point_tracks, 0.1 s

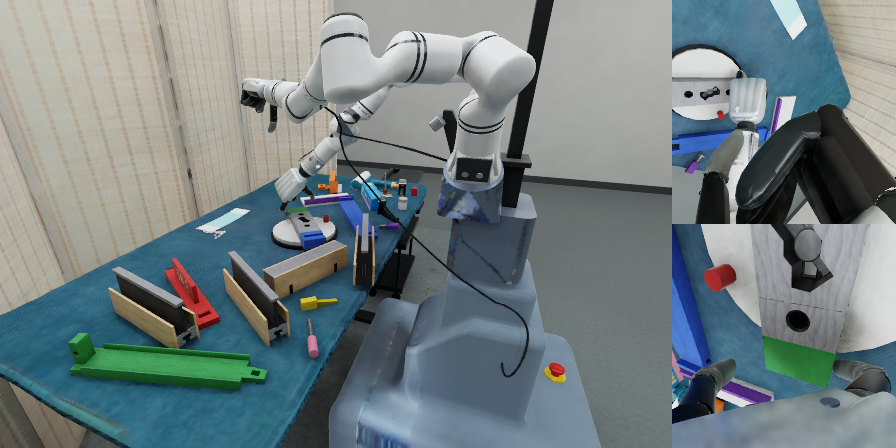R -125 -63 1188, 25 62 74, -88 46 -9, 86, tips -5 74 141, -12 148 152, -15 87 76, -34 79 72, -51 80 66. L -195 -290 961, -4 51 86, -43 -79 45, 76, tips 5 76 139, 18 144 151, 21 87 84, 37 78 73, 54 80 67. Camera 486, -1 -92 -40
0: (287.3, 180.7, 1.099)
1: (313.4, 198.7, 1.193)
2: (285.7, 212.7, 1.184)
3: (-0.005, 0.074, 0.141)
4: (-0.012, 0.148, 0.152)
5: (-0.015, 0.087, 0.076)
6: (-0.034, 0.079, 0.072)
7: (-0.051, 0.080, 0.066)
10: (259.1, 81.9, 0.858)
11: (259.8, 108.2, 0.983)
12: (271.5, 130.8, 0.940)
13: (0.005, 0.076, 0.139)
14: (0.018, 0.144, 0.151)
15: (0.021, 0.087, 0.084)
16: (0.037, 0.078, 0.073)
17: (0.054, 0.080, 0.067)

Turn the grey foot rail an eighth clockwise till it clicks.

0: (292.4, 179.3, 1.108)
1: (320.5, 197.6, 1.195)
2: (291.0, 211.1, 1.195)
3: (-0.005, 0.075, 0.141)
10: (259.1, 82.0, 0.858)
11: (259.5, 107.6, 0.984)
12: (272.0, 131.6, 0.939)
13: (0.005, 0.077, 0.139)
14: (0.018, 0.143, 0.151)
